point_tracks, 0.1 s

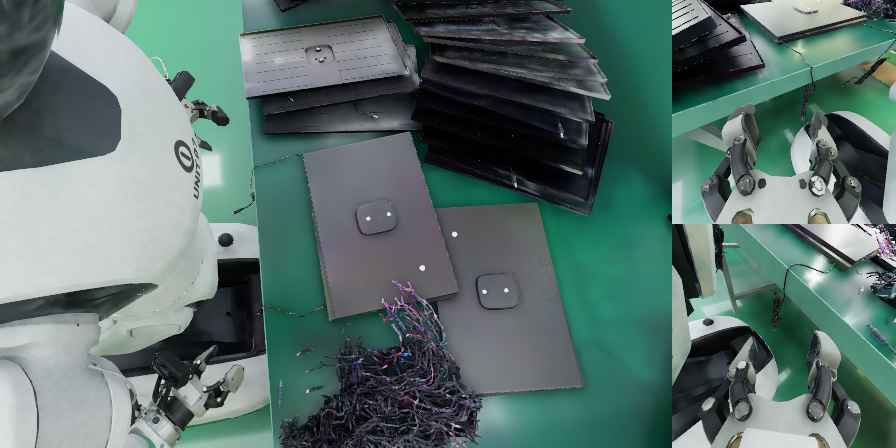R -217 272 853, 59 -60 54, 81 41 -43, 70. L -279 -212 999, 90 43 10, -38 86 -34, 70. Camera 867, 0 -34 -94
0: (181.1, 409.3, 0.788)
1: (212.7, 347.4, 0.872)
2: (244.1, 371.9, 0.833)
10: (170.0, 110.6, 0.988)
11: (208.3, 149.3, 0.984)
12: (226.5, 119.1, 1.015)

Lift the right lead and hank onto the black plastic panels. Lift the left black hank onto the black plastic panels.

0: (189.7, 404.7, 0.807)
1: (218.6, 344.4, 0.893)
2: (249.9, 366.6, 0.853)
10: (176.6, 117.9, 1.005)
11: (212.5, 157.0, 0.999)
12: (231.6, 127.8, 1.029)
